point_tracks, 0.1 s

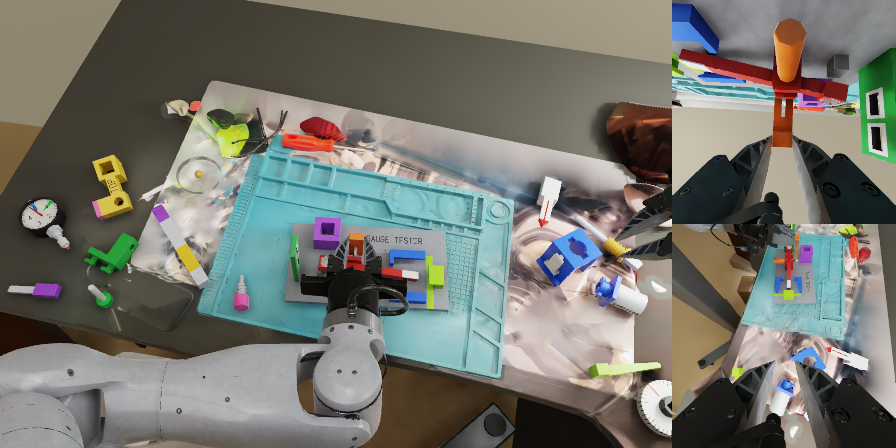R 378 28 691, -50 40 77, 5 -87 49, 23. L 30 21 772, 9 -67 73, -100 -4 8, 22. Camera 790, 0 -48 -88
0: (723.8, 206.7, 0.599)
1: (629.4, 260.3, 0.680)
2: (622.4, 231.1, 0.701)
10: (351.3, 302.8, 0.684)
11: (342.3, 237.8, 0.774)
12: (370.9, 239.0, 0.771)

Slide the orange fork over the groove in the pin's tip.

0: (723.7, 206.8, 0.599)
1: (629.4, 260.9, 0.680)
2: (622.3, 231.0, 0.702)
10: (350.0, 306.8, 0.692)
11: (348.1, 242.8, 0.781)
12: (361.7, 243.3, 0.780)
